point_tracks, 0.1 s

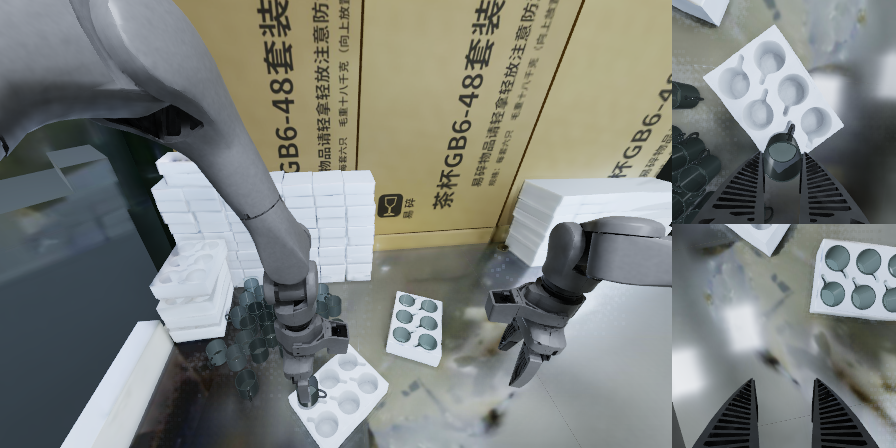R 389 312 606, 1 83 55, 22 -54 81, 74. L -69 375 630, 0 84 55, 7 55 -83, 50. Base. Camera 778, 0 -84 -55
0: (531.1, 330.7, 0.539)
1: (516.8, 385.3, 0.568)
2: (504.0, 344.6, 0.644)
10: (302.7, 355.8, 0.564)
11: (305.9, 401.5, 0.601)
12: (306.5, 370.2, 0.659)
base: (0.000, 0.000, 0.000)

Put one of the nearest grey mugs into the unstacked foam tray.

0: (531.1, 330.7, 0.540)
1: (516.8, 385.3, 0.568)
2: (504.0, 344.7, 0.644)
10: (302.5, 357.1, 0.566)
11: (305.7, 401.6, 0.605)
12: (306.2, 372.4, 0.659)
